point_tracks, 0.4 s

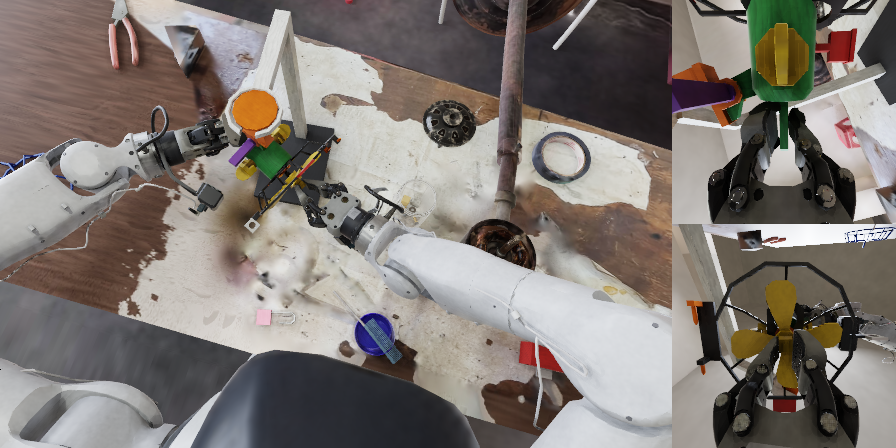R -63 -67 699, -77 -54 33, -62 75 -23, 15. L -165 -168 678, 91 -32 26, -25 5 97, 9. Camera 833, 0 -27 -96
0: (353.4, 222.6, 0.659)
1: (308.2, 180.7, 0.703)
2: (296.1, 194.5, 0.695)
10: (175.4, 147.8, 0.647)
11: (243.8, 132.4, 0.692)
12: (244.1, 127.8, 0.664)

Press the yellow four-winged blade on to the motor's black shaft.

0: (351.8, 221.8, 0.658)
1: (308.9, 177.4, 0.704)
2: (292.3, 196.2, 0.693)
10: (175.1, 147.4, 0.647)
11: (243.4, 131.1, 0.688)
12: (243.6, 127.9, 0.668)
